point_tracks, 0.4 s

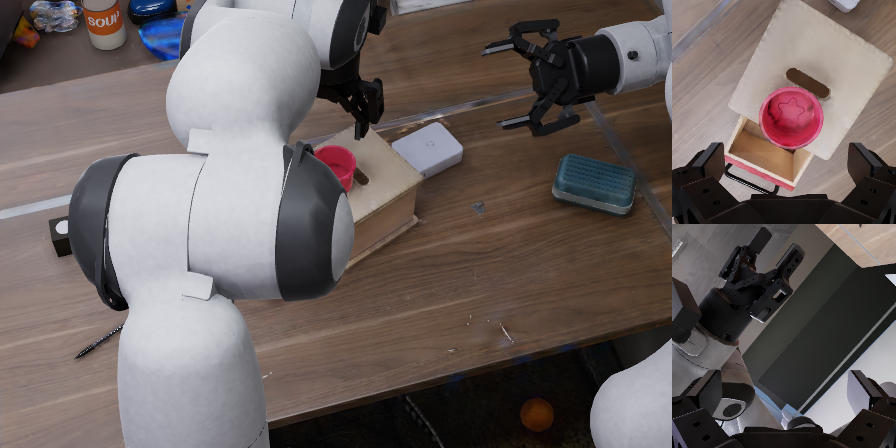R 204 -174 1235, -96 24 -18, 23 97 7, 85. L -10 -138 1318, -2 60 80, 92 32 -21, 85. Camera 1212, 0 -60 -80
0: (581.6, 68.1, 1.256)
1: (486.9, 47.3, 1.232)
2: (504.8, 127.9, 1.239)
10: (330.1, 57.9, 1.222)
11: (364.2, 134.3, 1.307)
12: (293.2, 111.2, 1.329)

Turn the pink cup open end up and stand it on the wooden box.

0: (581.5, 68.1, 1.257)
1: (486.9, 47.2, 1.232)
2: (504.8, 128.0, 1.239)
10: (332.1, 56.1, 1.222)
11: (368.1, 132.8, 1.306)
12: (297.3, 110.6, 1.330)
